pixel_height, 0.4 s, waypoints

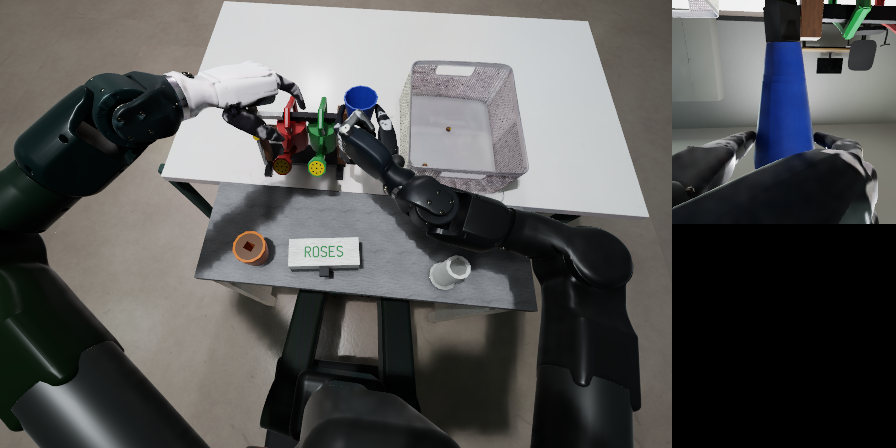R 40 412 382, 0 4 100, -100 1 0, 52, tips -15 73 175, -17 143 183, -23 96 122, -42 99 120, -60 102 115. L -78 382 327, 51 86 -3, 55 -30 78, 53, tips -4 88 170, -7 157 180, 4 105 117, 24 109 118, 42 111 116. Camera 717, -1 93 36, 100 1 0

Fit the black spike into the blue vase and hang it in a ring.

R360098316505502502448t500500500i500500500 L291122335500499500504i500500500
